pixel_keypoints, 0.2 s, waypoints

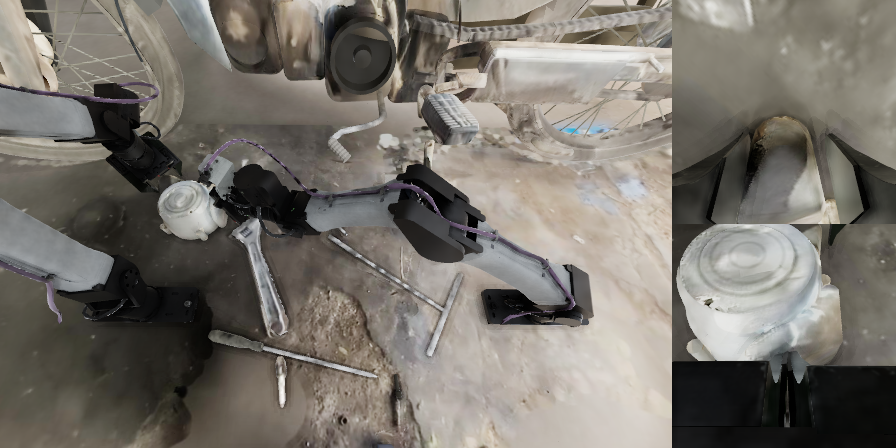R -280 -48 607, -92 -19 34, 33 -84 42, 0. L -448 -117 667, -30 12 95, 66 -69 30, 62. Camera 568, 1 -44 -90

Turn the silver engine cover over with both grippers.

R425484500382475502386465502 L313416505344427505317454501
